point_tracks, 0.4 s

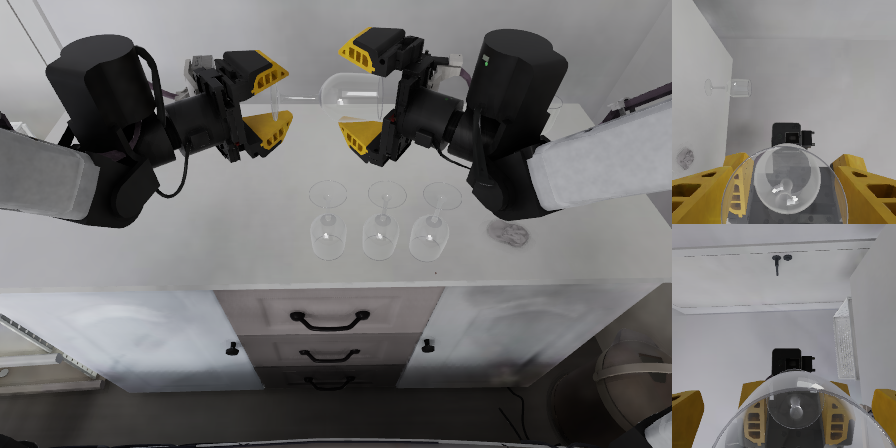R 16 -163 451, -83 -43 36, 0 64 77, 87. L -69 -156 454, 81 -43 40, 2 -66 -75, 52. Camera 505, 1 -63 -77
0: (441.7, 122.6, 0.408)
1: (351.2, 45.1, 0.410)
2: (348.2, 126.9, 0.492)
10: (184.2, 128.6, 0.406)
11: (276.8, 67.6, 0.427)
12: (282.3, 121.8, 0.481)

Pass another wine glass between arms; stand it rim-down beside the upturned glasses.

0: (509.4, 136.7, 0.394)
1: (414.1, 57.5, 0.395)
2: (400.9, 140.2, 0.478)
10: (174.4, 126.5, 0.402)
11: (269.1, 67.8, 0.424)
12: (274.7, 117.3, 0.474)
